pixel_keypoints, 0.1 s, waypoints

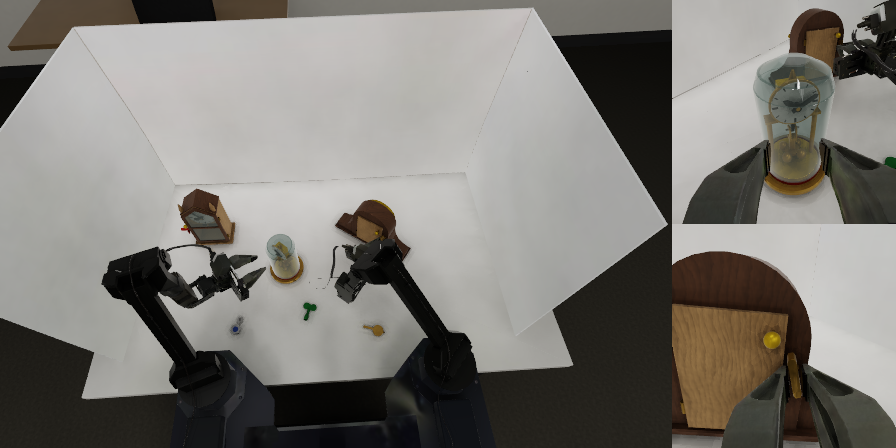R 144 55 1140, 55 -71 44, 82 37 -43, 8. L -229 119 1063, 78 -37 51, 60 68 -42, 39. Camera 1092, -2 -53 -85

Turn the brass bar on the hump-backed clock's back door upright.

R527570500540522499551532500 L386589499429573498418547501
